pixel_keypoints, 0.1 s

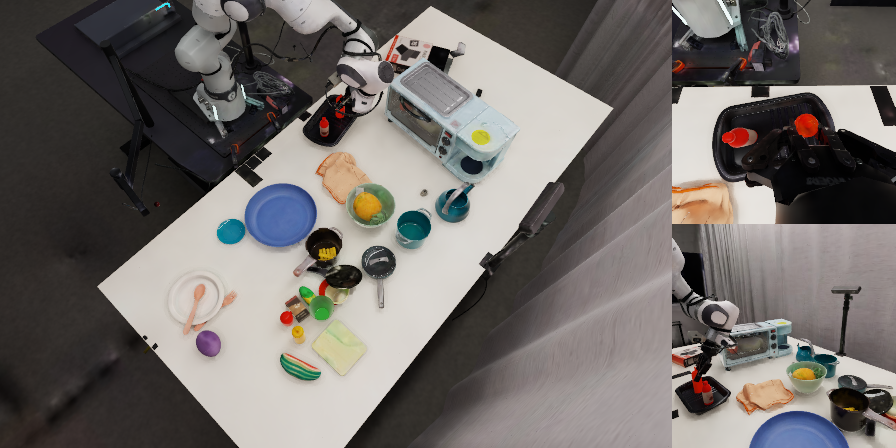R 16 -467 1705, -42 3 91, 67 -66 33, 34. Camera 1380, 0 -45 -89

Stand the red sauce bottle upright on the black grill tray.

R518305500497327498511311503
